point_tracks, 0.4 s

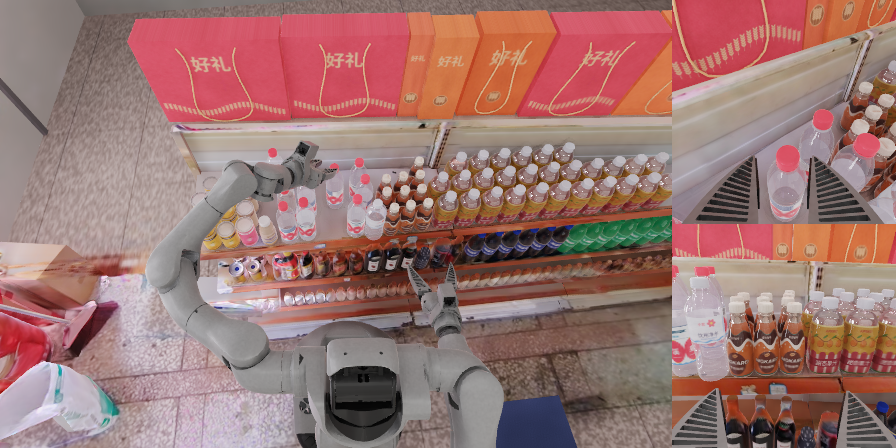R 295 135 1251, -3 -65 76, 100 -5 1, 119. L -30 -182 1273, 44 -22 87, 83 48 -29, 52. Camera 1267, -1 -50 -87
0: (438.5, 296.9, 1.159)
1: (407.7, 268.0, 1.250)
2: (451.7, 266.0, 1.251)
10: (308.1, 171.4, 1.168)
11: (336.1, 172.4, 1.262)
12: (317.6, 162.4, 1.283)

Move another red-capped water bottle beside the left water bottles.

0: (438.5, 296.9, 1.159)
1: (407.6, 268.0, 1.250)
2: (451.8, 266.0, 1.251)
10: (311.6, 169.7, 1.170)
11: (339.5, 170.5, 1.263)
12: (320.5, 160.4, 1.285)
